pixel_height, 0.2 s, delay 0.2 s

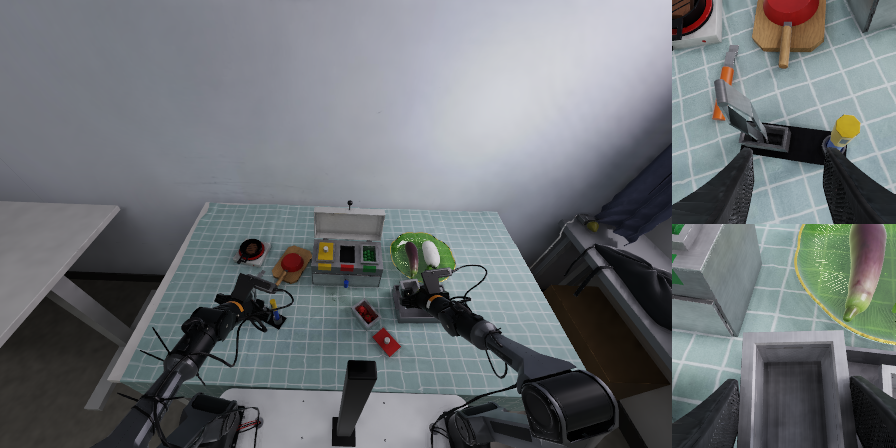R 261 745 439, -15 69 71, 98 3 18, 60. L -213 693 370, 9 78 62, 94 13 -30, 38. Camera 865, 2 71 70, 100 -2 0

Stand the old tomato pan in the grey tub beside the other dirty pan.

R415292098505502496494 L264300173470513500499
